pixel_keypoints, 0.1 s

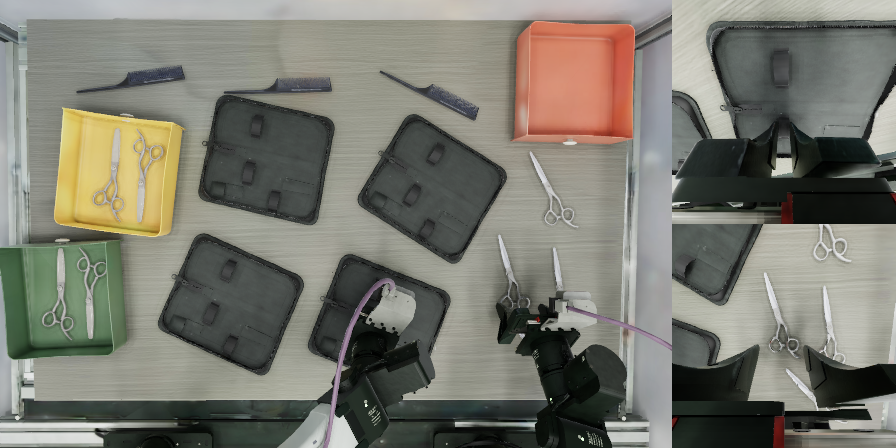R 337 152 809, -1 -72 70, 100 2 3, 68. L 52 194 831, 10 -39 92, 93 37 5, 18. Camera 844, 2 3 -100

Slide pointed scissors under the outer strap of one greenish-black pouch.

R709720500661626500712627500 L530699499544641497529630498
